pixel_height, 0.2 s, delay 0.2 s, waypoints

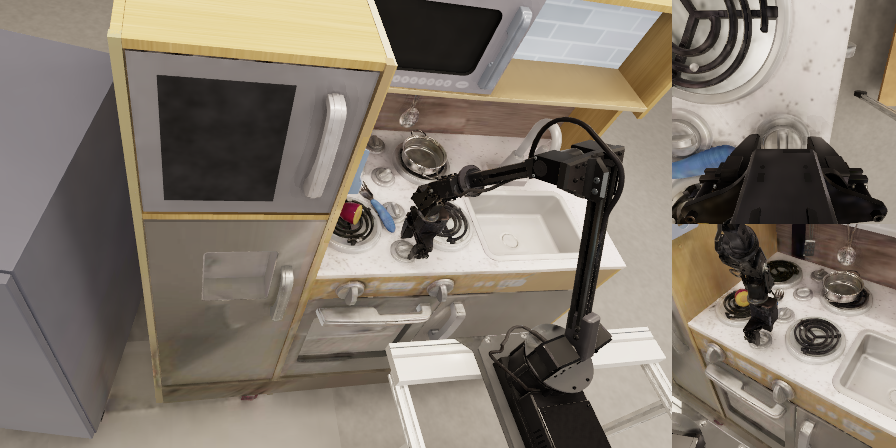R 316 739 550, 1 100 -1, 22 -1 -97, 39. Camera 767, 18 78 60, 97 -22 0

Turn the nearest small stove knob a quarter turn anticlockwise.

R410245029500499500499
